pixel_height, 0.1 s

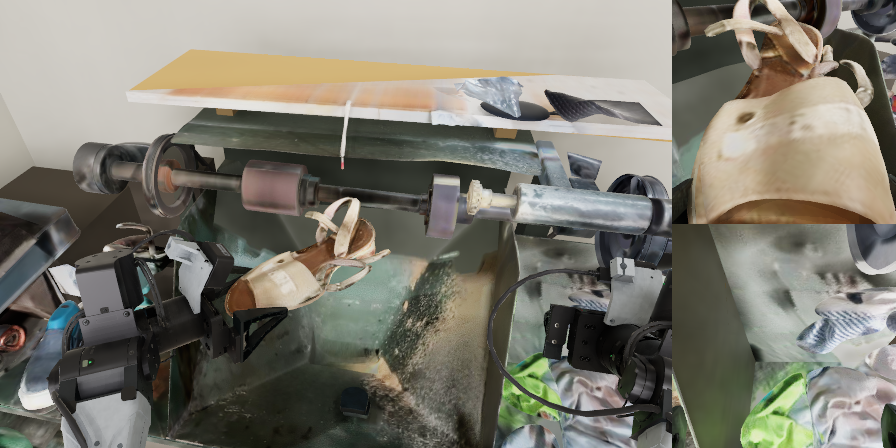R 341 463 370, 14 56 82, 99 1 -17, 98. L -100 435 398, 80 17 58, 59 -5 -80, 92. Camera 776, 0 62 78, 100 -1 0

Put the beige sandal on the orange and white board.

R588325313 L256252426513507490460
